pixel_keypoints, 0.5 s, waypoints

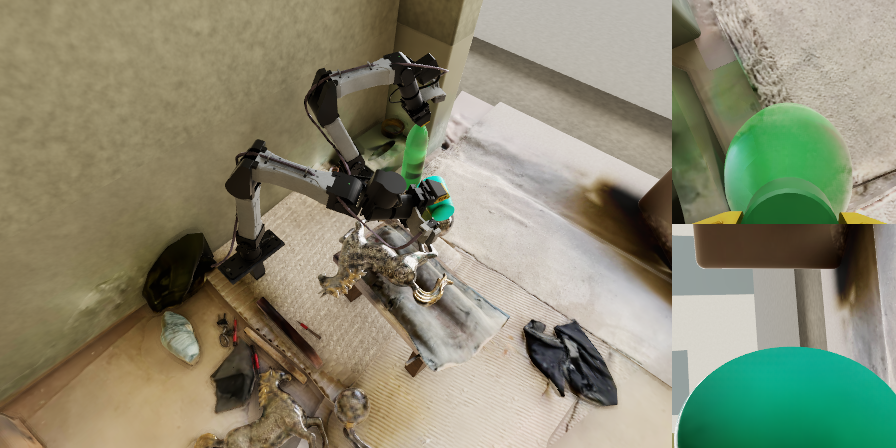R 249 -44 930, 94 -4 34, -23 68 70, 63. L 285 -355 1304, 41 40 82, 37 74 -55, 29. Camera 1197, 0 -60 -80

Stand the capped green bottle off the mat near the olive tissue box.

R558475500605463516598483485 L574320520581359525579353513
